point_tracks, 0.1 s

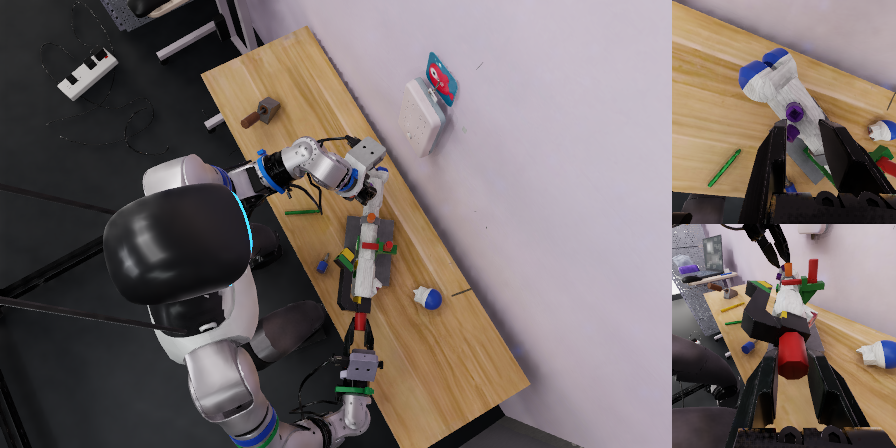R 47 194 946, 8 -91 41, 99 11 4, 22. L 62 -69 978, 44 12 89, 68 60 -42, 28. Camera 1067, 0 -27 -96
0: (356.1, 388.7, 0.896)
1: (349.3, 322.9, 0.945)
2: (370.6, 325.0, 0.946)
10: (341.4, 177.4, 0.871)
11: (375.5, 196.7, 0.968)
12: (358.7, 183.2, 0.988)

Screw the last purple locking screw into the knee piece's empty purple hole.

0: (356.2, 388.6, 0.896)
1: (354.9, 323.3, 0.945)
2: (365.1, 324.3, 0.946)
10: (340.9, 175.0, 0.867)
11: (375.9, 191.9, 0.965)
12: (358.6, 179.2, 0.984)
